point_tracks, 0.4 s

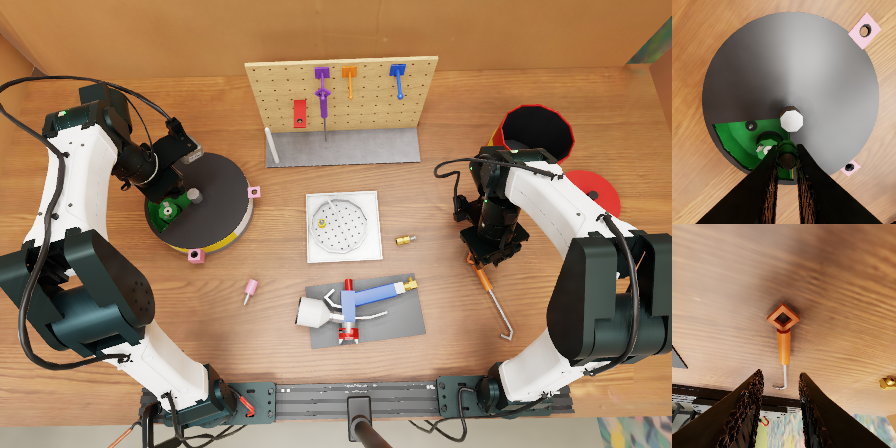R 295 73 752, 15 63 76, 93 -36 12, 31. L -311 -70 749, 14 23 96, 73 64 -25, 15. Camera 801, -1 -34 -94
0: (497.4, 222.4, 0.661)
1: (475.4, 266.1, 0.749)
2: (498.3, 256.5, 0.755)
10: (136.5, 165.0, 0.633)
11: (181.4, 193.6, 0.744)
12: (170.3, 182.6, 0.753)

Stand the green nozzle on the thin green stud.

0: (497.6, 222.4, 0.661)
1: (475.4, 266.2, 0.749)
2: (498.5, 256.4, 0.755)
10: (115.9, 158.0, 0.651)
11: (160.1, 181.9, 0.766)
12: (153.2, 176.3, 0.770)
